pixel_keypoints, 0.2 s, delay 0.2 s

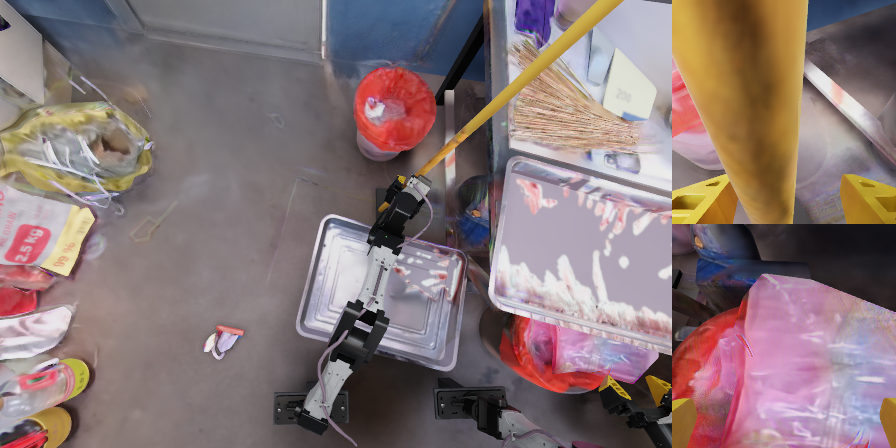R 681 363 727, -2 -70 72, 100 1 4, 94. L 224 -114 942, 44 -68 59, 83 55 1, 51. Camera 1170, 5 -22 -97

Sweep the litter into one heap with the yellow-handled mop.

R833827500 L557499433588472436555438435
